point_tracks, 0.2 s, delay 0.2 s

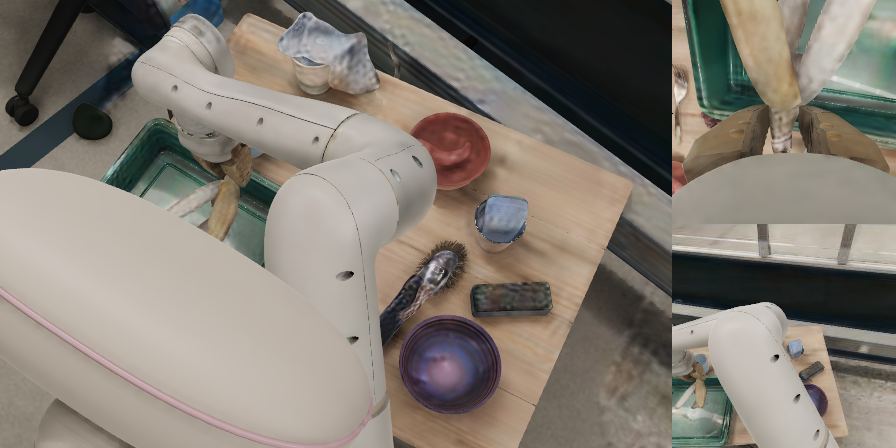R -164 -75 1325, 13 49 86, -88 -34 32, 26. Camera 1310, 0 -42 -91
0: (213.3, 132.6, 1.221)
1: (244.9, 181.2, 1.318)
2: (220.7, 171.9, 1.332)

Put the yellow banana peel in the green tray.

0: (116.0, 133.4, 1.225)
1: (153.2, 177.0, 1.326)
2: (141.7, 175.5, 1.331)
